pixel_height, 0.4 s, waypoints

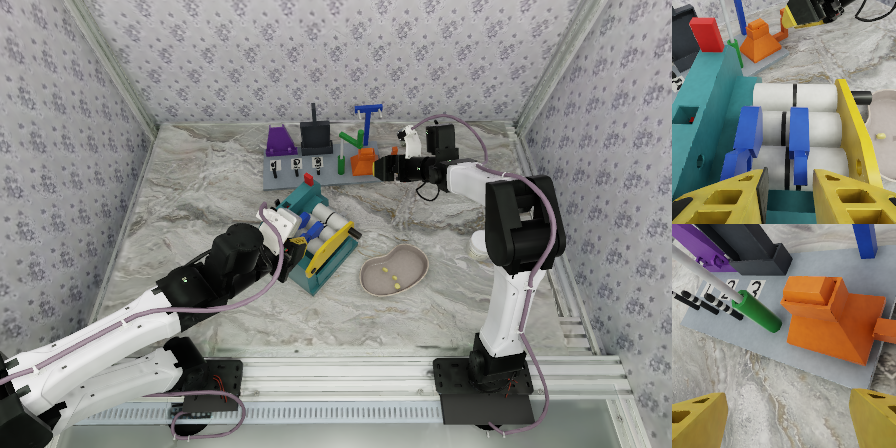R 121 755 610, -67 56 48, 74 49 45, 61. L -89 652 348, 52 49 70, 80 0 -60, 22. Camera 855, -1 86 50, 100 1 0

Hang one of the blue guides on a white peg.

R385168100500500500499 L301238193500504501501
